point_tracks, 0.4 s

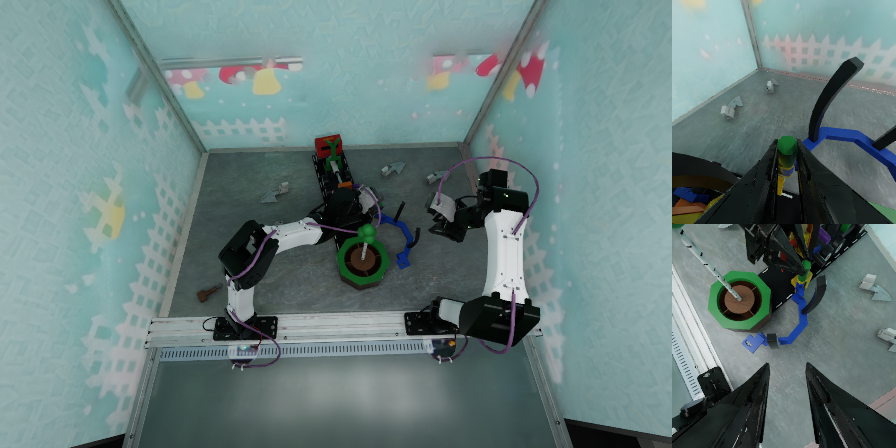R 285 4 816, -44 16 88, 46 -81 38, 37. L 141 -59 943, 82 -24 52, 48 78 -40, 18. Camera 953, -1 -48 -88
0: (470.8, 217.8, 0.710)
1: (431.8, 233.4, 0.805)
2: (438.2, 217.6, 0.826)
10: (349.8, 214.5, 0.880)
11: (381.6, 210.7, 0.935)
12: (375.4, 202.1, 0.950)

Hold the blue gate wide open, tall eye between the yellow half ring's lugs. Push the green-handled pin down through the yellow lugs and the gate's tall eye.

0: (474.5, 198.0, 0.726)
1: (438.5, 215.9, 0.828)
2: (445.4, 200.8, 0.846)
10: (350.4, 212.4, 0.872)
11: (381.8, 204.9, 0.924)
12: (378.5, 200.3, 0.932)
